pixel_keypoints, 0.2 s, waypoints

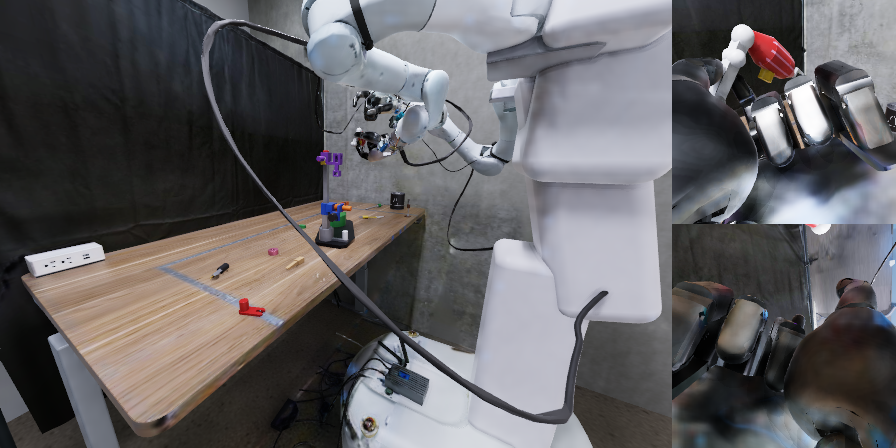R 92 -400 849, -61 64 -47, 79 55 -27, 45, tips -26 -134 246, -25 -191 246, -5 -143 145, 21 -137 143, 37 -147 131. L 66 -294 839, -63 -61 48, 29 38 88, 8, tips -38 157 226, -39 177 225, -20 155 132, 0 156 130, 15 166 116. Camera 294, 0 -97 -26

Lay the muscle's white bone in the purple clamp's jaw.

R544310500518323502535337498t500500500i500500500m500500500r500500500l500500500 L535387472515356461514351471t500500500r500500500
